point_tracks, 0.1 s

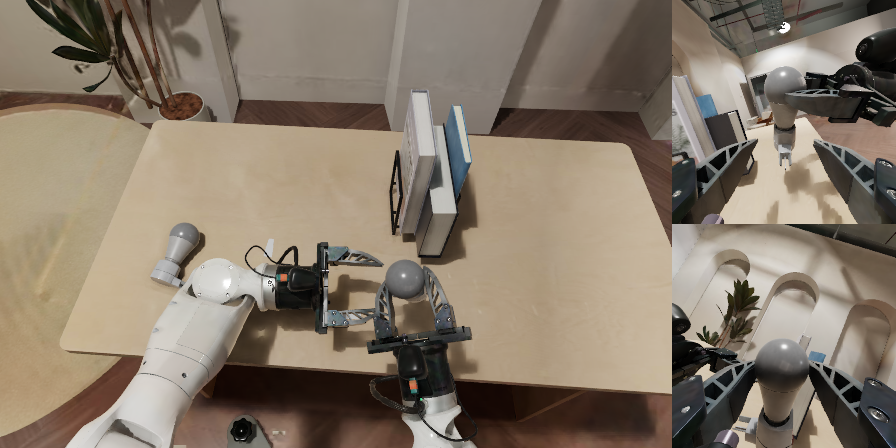R 103 82 640, -14 -94 30, 91 -24 -33, 58. L 65 104 706, 100 1 -4, -2 95 -32, 67. Camera 770, 0 -56 -83
0: (421.5, 363.2, 0.603)
1: (380.6, 284.2, 0.652)
2: (431.3, 273.9, 0.627)
10: (302.8, 286.5, 0.711)
11: (375.8, 314.5, 0.692)
12: (375.5, 261.8, 0.720)

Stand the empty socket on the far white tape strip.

0: (417.7, 363.4, 0.599)
1: (390.1, 281.0, 0.640)
2: (414.3, 276.3, 0.629)
10: (304.4, 286.9, 0.711)
11: (377.6, 314.4, 0.691)
12: (377.0, 262.2, 0.719)
